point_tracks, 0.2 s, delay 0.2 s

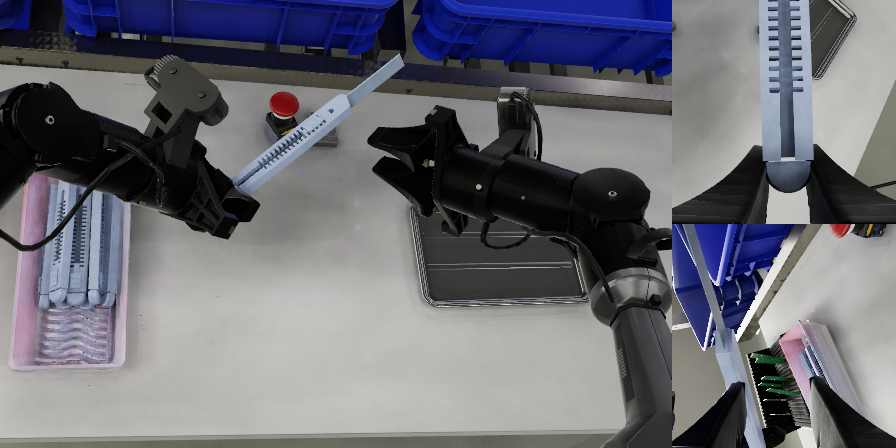R 49 -69 746, -78 -33 53, 20 67 71, 32. L -93 -22 729, 57 20 80, 62 53 -58, 20. Camera 875, 18 -44 -88
0: (497.1, 190.9, 0.683)
1: (382.0, 132.3, 0.728)
2: (390.3, 172.0, 0.765)
10: (138.3, 167.9, 0.634)
11: (248.9, 211.4, 0.718)
12: (225.6, 189.4, 0.741)

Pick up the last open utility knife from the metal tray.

0: (496.1, 190.5, 0.684)
1: (381.1, 132.7, 0.729)
2: (389.3, 171.8, 0.766)
10: (145.9, 174.0, 0.640)
11: (252.6, 215.0, 0.725)
12: (241.3, 205.1, 0.737)
